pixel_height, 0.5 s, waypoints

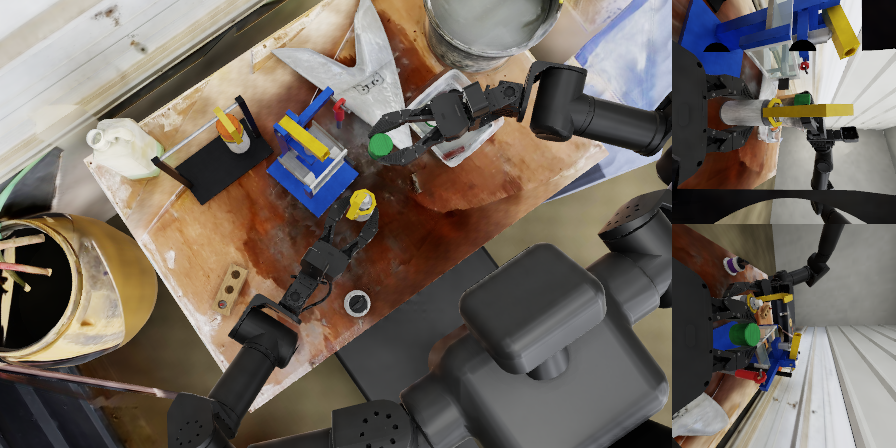R 81 998 276, -91 27 -33, -34 -1 94, 45. L 55 1106 178, 52 22 83, 85 0 -53, 50. Camera 1210, 0 99 12, 100 0 0

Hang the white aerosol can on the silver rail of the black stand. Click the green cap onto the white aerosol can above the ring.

R373145226497499501455 L366201104499501501458
